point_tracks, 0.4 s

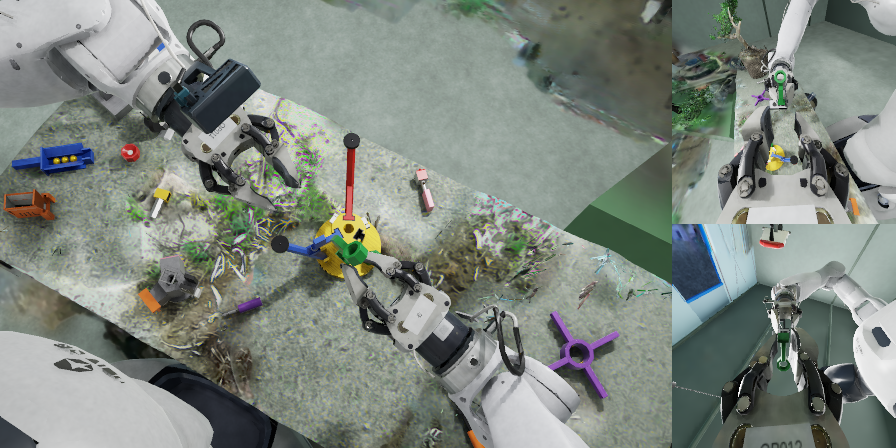R 19 40 680, -75 -66 8, -67 73 -13, 15. L -55 -29 640, 73 69 -2, -68 72 -16, 29. Camera 956, 0 -34 -94
0: (435.9, 334.0, 0.670)
1: (363.5, 248.5, 0.682)
2: (342.5, 272.1, 0.677)
10: (199.1, 116.4, 0.642)
11: (266.4, 212.2, 0.636)
12: (299.0, 179.0, 0.643)

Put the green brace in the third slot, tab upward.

0: (402.8, 312.7, 0.674)
1: (328.5, 231.0, 0.676)
2: (316.1, 244.3, 0.673)
10: (199.0, 116.3, 0.643)
11: (266.6, 211.8, 0.636)
12: (298.7, 179.0, 0.644)
